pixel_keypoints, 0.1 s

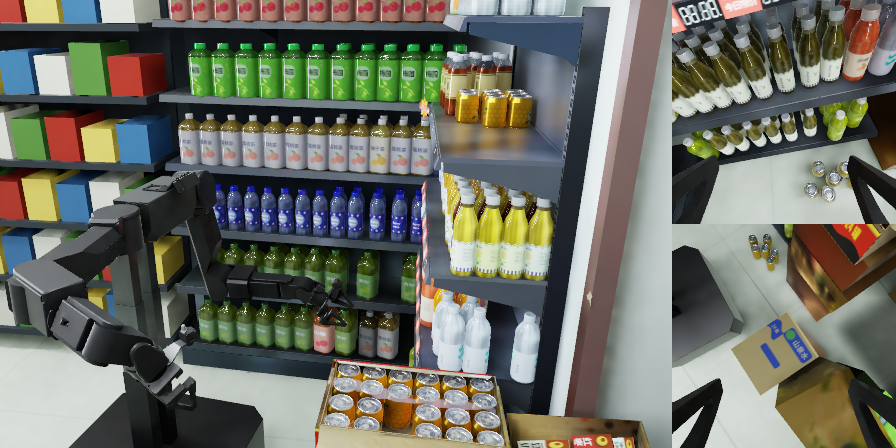R -322 346 1182, 33 71 63, 72 24 -65, 99. L 37 308 1981, 85 53 5, -25 49 -84, 99. Base. Camera 324, 0 -94 -34

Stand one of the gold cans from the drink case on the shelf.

R312704500328735500359773500 L481607500506650502515620498 B510502504
